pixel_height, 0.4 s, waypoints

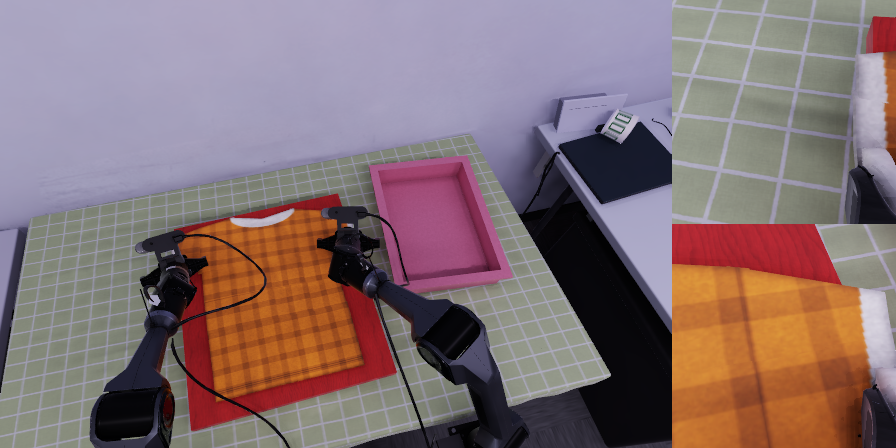R 34 923 525, 8 72 69, 100 -8 -4, 12. L -382 922 449, -32 71 62, 91 7 40, 12. Camera 1015, 0 86 52, 100 0 0

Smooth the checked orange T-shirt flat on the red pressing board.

R351238081498501499488 L177266080497500500488
